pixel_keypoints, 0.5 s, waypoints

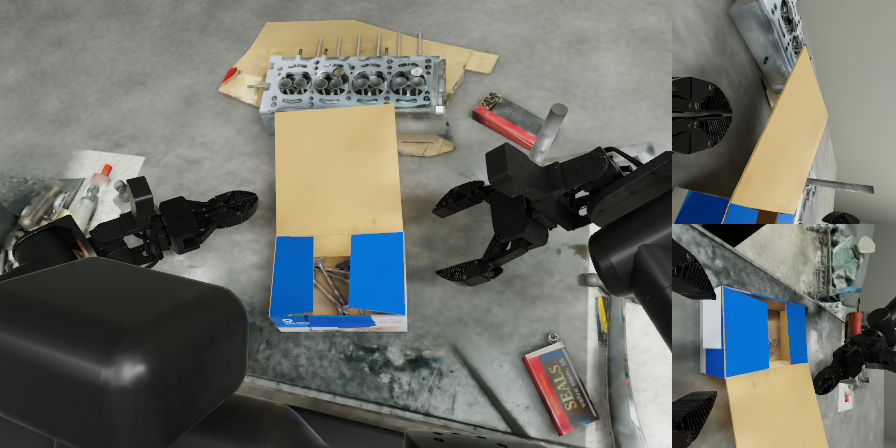R 150 31 765, -68 32 66, 4 -89 46, 93. L -152 -39 927, 87 -32 36, 47 75 -46, 0. Camera 855, -14 -45 -88

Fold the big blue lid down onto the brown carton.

R681482490612582494608467499 L351499501418474501414461501
